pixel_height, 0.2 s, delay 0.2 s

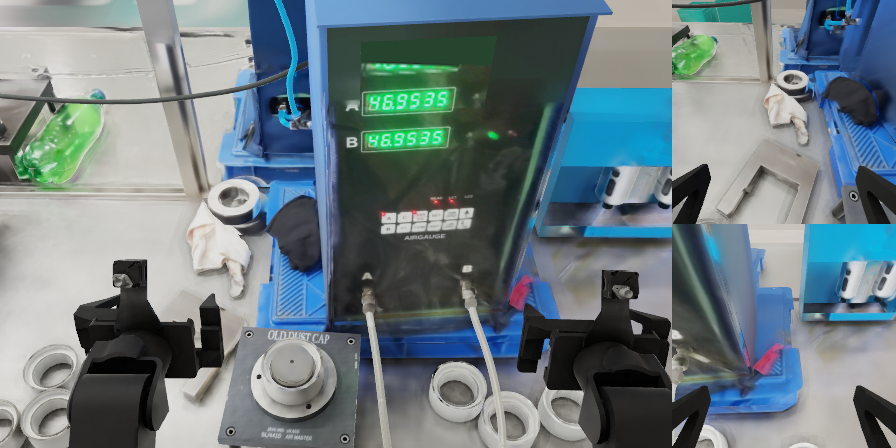R 257 590 419, 2 37 93, 100 1 -3, 99. L -198 584 433, 1 36 93, 100 0 -1, 99. Camera 762, -1 72 69, 100 1 0

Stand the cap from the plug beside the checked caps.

L205319176486513503500
